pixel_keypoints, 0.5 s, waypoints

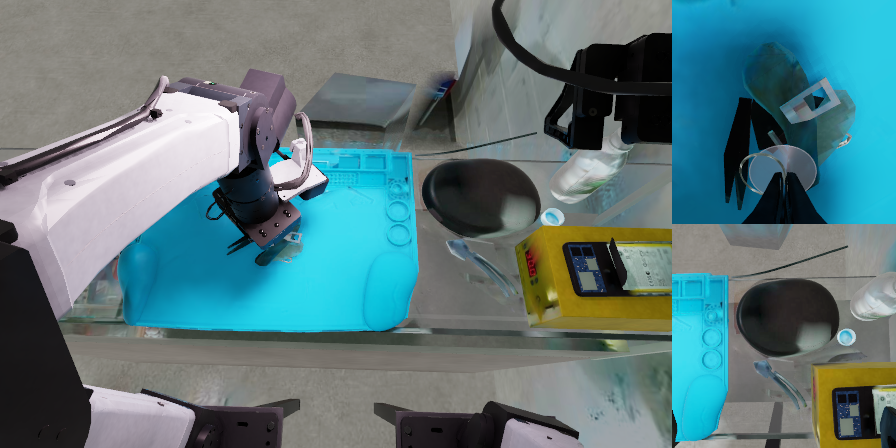R 236 -85 310, 0 -6 100, 100 4 0, 98. L -101 11 536, -1 42 91, 69 66 -30, 3. Camera 550, 0 -41 -91

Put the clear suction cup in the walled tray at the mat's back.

L385342589412423575402416568
